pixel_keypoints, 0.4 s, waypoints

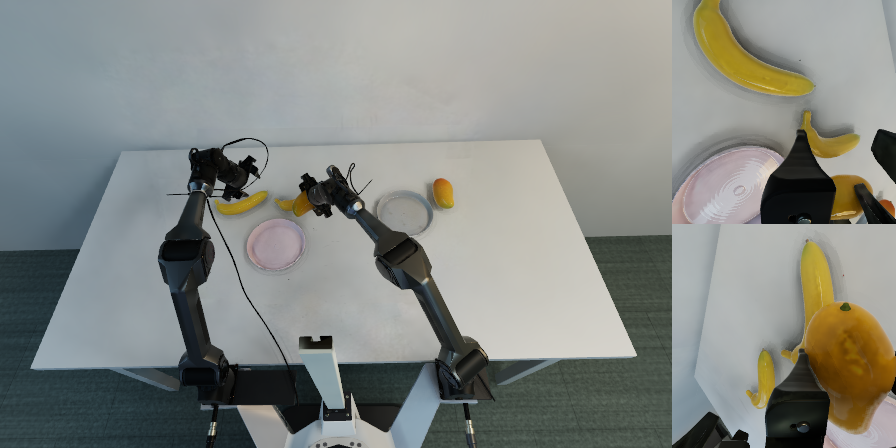R -80 -79 1131, -34 5 94, 51 85 14, 60. L -262 -121 1102, 23 15 96, 55 -84 0, 57. Camera 995, -3 -54 -84

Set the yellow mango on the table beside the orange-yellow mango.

R530412481513416488519431482 L395425500423423500407459500
